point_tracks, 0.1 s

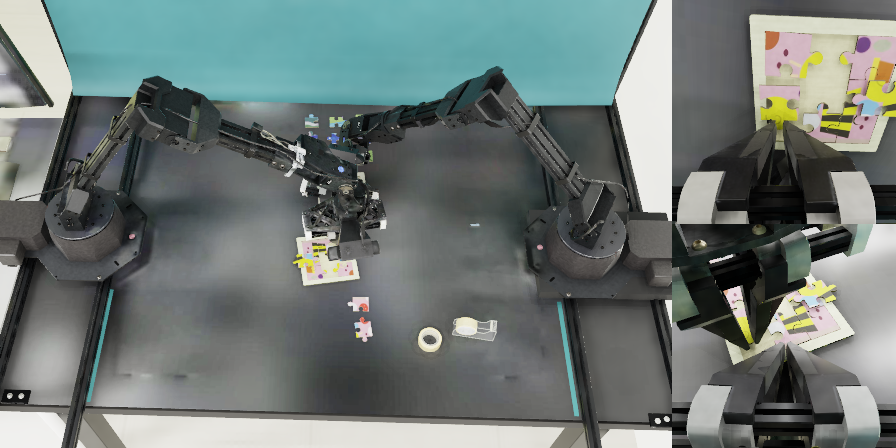R -12 14 1483, -24 96 -15, -97 -22 13, 0. L 14 34 1467, -2 55 84, -98 15 -12, 4. Camera 1254, 0 -56 -83
0: (344.5, 172.9, 1.501)
1: (334.8, 232.1, 1.481)
2: (324.9, 229.8, 1.484)
10: (344.5, 206.3, 1.367)
11: (337.0, 242.3, 1.466)
12: (349.0, 240.5, 1.469)

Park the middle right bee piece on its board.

0: (345.9, 174.5, 1.507)
1: (336.6, 233.7, 1.490)
2: (326.8, 231.5, 1.493)
10: (344.5, 206.3, 1.367)
11: (333.2, 242.9, 1.465)
12: (352.8, 239.9, 1.469)
